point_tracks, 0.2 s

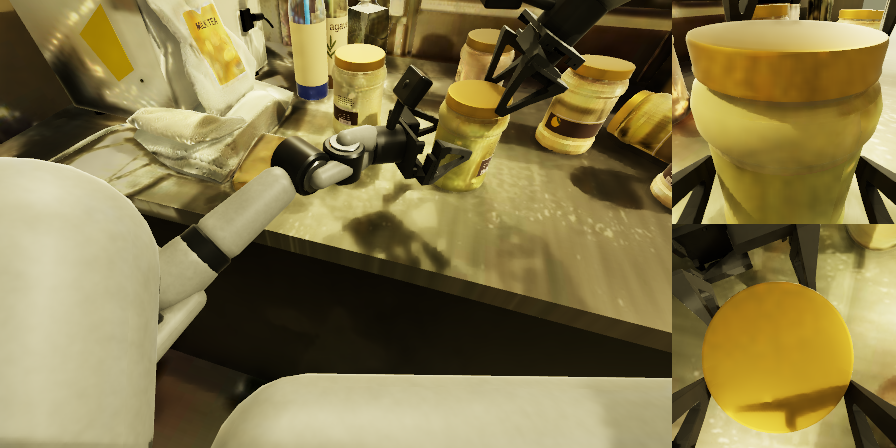R 234 -190 480, -45 57 69, 12 -73 68, 86. L 181 -135 531, 96 -13 25, 26 70 -66, 88. Base. Camera 377, 0 -68 -73
0: (576.7, 8.7, 0.397)
1: (506.3, 111.1, 0.444)
2: (490.7, 77.2, 0.516)
10: (379.6, 145.0, 0.501)
11: (466.9, 158.9, 0.495)
12: (433.8, 122.8, 0.566)
base: (0.000, 0.000, 0.000)

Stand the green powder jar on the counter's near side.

0: (570.1, 4.9, 0.401)
1: (503.7, 105.7, 0.450)
2: (485.3, 77.8, 0.509)
10: (374.8, 134.7, 0.517)
11: (457.2, 152.7, 0.503)
12: (439.4, 122.7, 0.563)
base: (0.000, 0.000, 0.001)
